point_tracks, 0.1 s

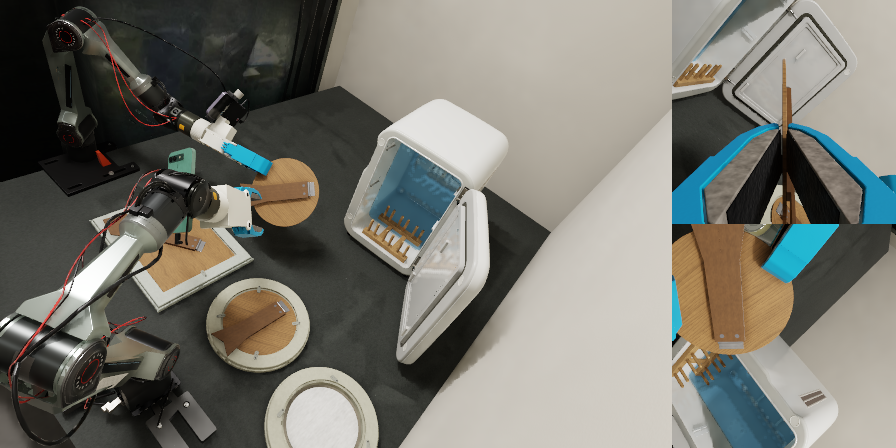R -179 -21 875, 20 6 98, -8 -99 8, 58. L -170 -137 998, 86 49 -13, -11 -8 -99, 3. Camera 863, 27 -67 -69
0: (228.0, 209.0, 0.758)
1: (254.7, 232.3, 0.872)
2: (252.5, 196.6, 0.878)
10: (227.5, 146.6, 1.013)
11: (266.3, 167.9, 0.986)
12: (268.8, 169.8, 1.009)

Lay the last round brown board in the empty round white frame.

0: (231.0, 205.7, 0.763)
1: (257.2, 229.3, 0.877)
2: (255.1, 193.7, 0.883)
10: (227.4, 147.2, 1.014)
11: (266.5, 168.5, 0.989)
12: (268.7, 170.3, 1.009)
